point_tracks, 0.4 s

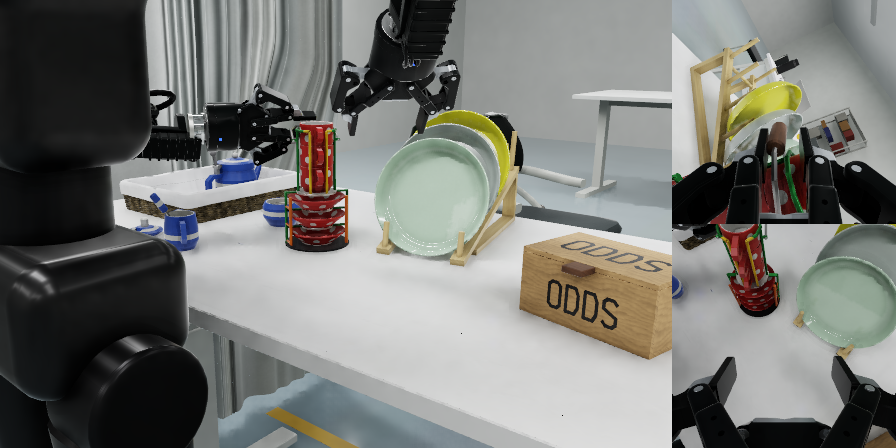R 63 -119 836, -11 57 81, 99 -4 16, 86. L -47 -161 1056, 96 -8 28, 11 -79 -61, 27. Camera 304, 0 -97 -26
0: (403.3, 57.1, 0.738)
1: (344.4, 131.3, 0.827)
2: (425.4, 129.6, 0.845)
10: (232.5, 126.6, 1.022)
11: (308.4, 110.8, 1.042)
12: (305.8, 136.6, 1.070)

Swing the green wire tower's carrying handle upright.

0: (408.1, 57.4, 0.733)
1: (348.2, 132.3, 0.822)
2: (430.9, 130.4, 0.839)
10: (231.4, 116.5, 1.011)
11: (309.2, 104.2, 1.026)
12: (304.6, 123.8, 1.063)
